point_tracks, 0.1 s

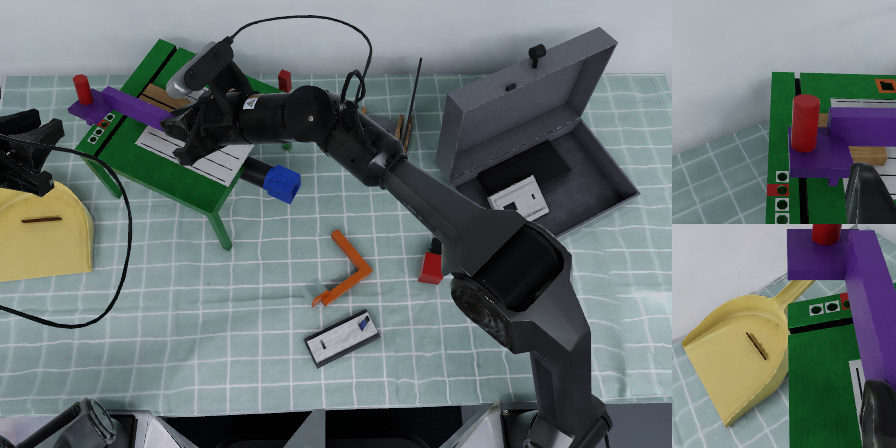R -208 -130 694, -86 -6 51, 40 -70 59, 14. L -336 -112 612, 38 -61 70, 91 40 -15, 25. Camera 847, 3 -37 -93
0: (246.9, 119.2, 0.632)
1: (167.5, 130.8, 0.684)
2: (182.5, 115.3, 0.703)
10: (-51.9, 183.8, 0.528)
11: (57.7, 132.9, 0.609)
12: (25.2, 118.2, 0.615)

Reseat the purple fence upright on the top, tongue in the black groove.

0: (242.8, 120.7, 0.634)
1: (172.1, 122.8, 0.696)
2: (180.6, 111.9, 0.705)
10: (-51.9, 183.8, 0.528)
11: (57.4, 132.7, 0.609)
12: (25.4, 118.3, 0.615)
